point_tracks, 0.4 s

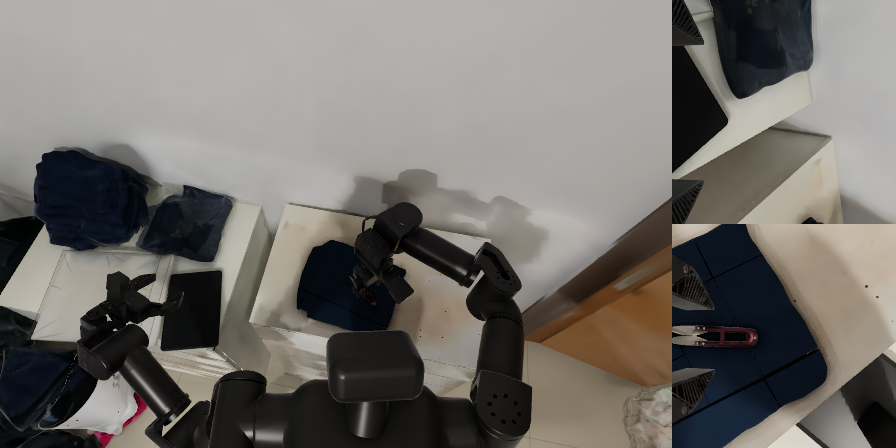R 94 183 1189, 0 49 87, -79 54 -30, 51. L -479 175 1207, 44 -32 84, 86 43 -29, 103. Camera 1243, 0 -49 -87
0: (371.5, 271.0, 1.085)
1: (377.8, 280.1, 1.200)
2: (359.0, 294.5, 1.179)
10: (138.5, 303.2, 1.106)
11: (188.8, 293.4, 1.189)
12: (157.7, 273.8, 1.224)

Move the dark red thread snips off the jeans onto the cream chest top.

0: (370.7, 274.0, 1.109)
1: (377.1, 282.6, 1.225)
2: (358.5, 296.8, 1.203)
